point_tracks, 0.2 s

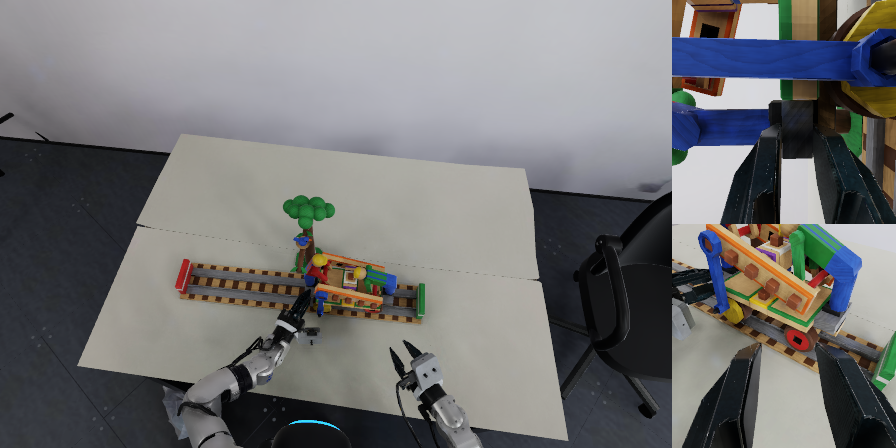R 137 267 894, -46 -61 64, 88 -41 24, 30. L -70 177 1047, 48 -76 44, -2 49 87, 16. Camera 1073, 1 -49 -87
0: (434.6, 398.6, 0.817)
1: (390.2, 354.9, 0.888)
2: (409.8, 343.6, 0.900)
10: (282.0, 337.0, 0.994)
11: (308.2, 297.3, 1.062)
12: (307.7, 292.4, 1.031)

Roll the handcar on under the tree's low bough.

0: (434.6, 398.6, 0.817)
1: (390.2, 354.8, 0.888)
2: (409.8, 343.6, 0.900)
10: (270.8, 336.7, 0.994)
11: (295.1, 295.6, 1.063)
12: (294.2, 290.8, 1.034)
